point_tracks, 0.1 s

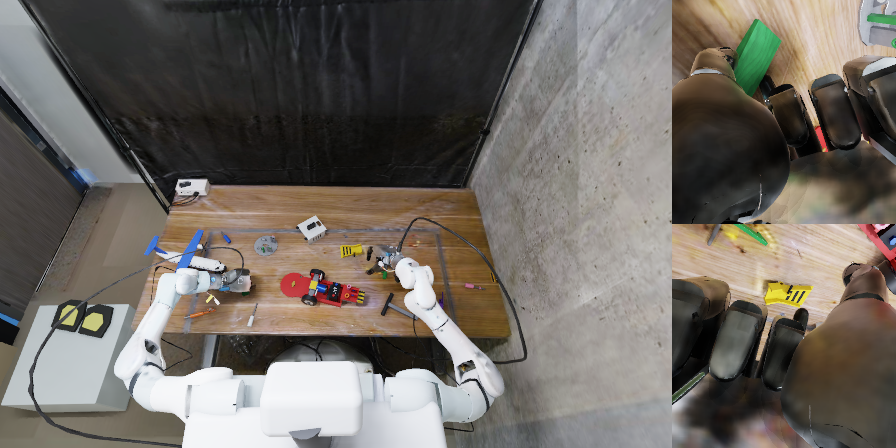R 124 158 1332, -36 55 75, -14 76 -63, 47, tips -32 -133 241, -29 -190 242, -7 -144 142, 13 -146 138, 32 -150 128. L -379 256 1455, -15 18 97, 94 -28 20, 25, tips -32 151 231, -34 187 232, -12 152 144, 5 158 133, 24 162 123. Camera 1373, 2 -55 -83
0: (383.9, 250.0, 1.242)
1: (369.9, 258.6, 1.353)
2: (368.4, 273.6, 1.311)
3: (-0.032, -0.133, 0.241)
4: (-0.029, -0.190, 0.242)
5: (-0.007, -0.144, 0.142)
6: (0.013, -0.146, 0.138)
7: (0.032, -0.150, 0.128)
10: (240.4, 285.9, 1.338)
11: (249.0, 284.7, 1.459)
12: (238.0, 288.1, 1.450)
13: (-0.032, 0.151, 0.231)
14: (-0.034, 0.187, 0.232)
15: (-0.012, 0.152, 0.144)
16: (0.005, 0.158, 0.133)
17: (0.024, 0.162, 0.123)

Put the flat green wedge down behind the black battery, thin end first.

0: (381.0, 251.9, 1.239)
1: (366.7, 260.0, 1.349)
2: (365.4, 274.2, 1.311)
10: (239.9, 285.1, 1.331)
11: (245.6, 284.9, 1.449)
12: (240.7, 286.5, 1.445)
